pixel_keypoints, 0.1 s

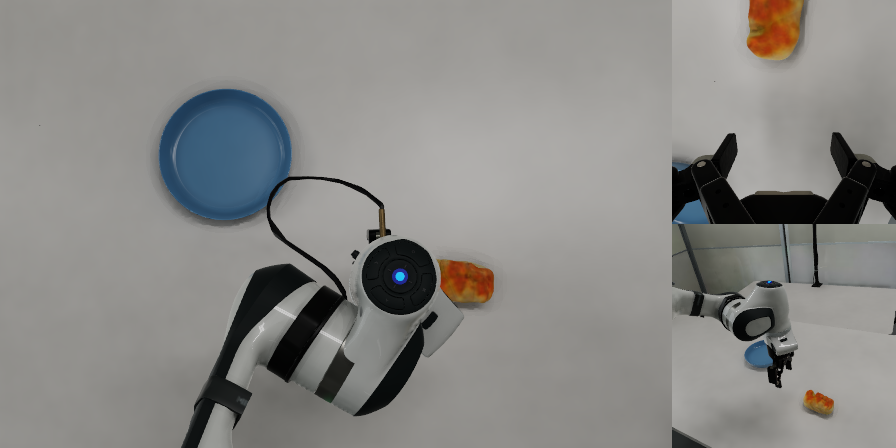R 56 88 1072, 0 11 99, 5 99 -11, 88. Camera 1195, 0 -11 -99

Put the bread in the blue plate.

R552598509549542508546661508
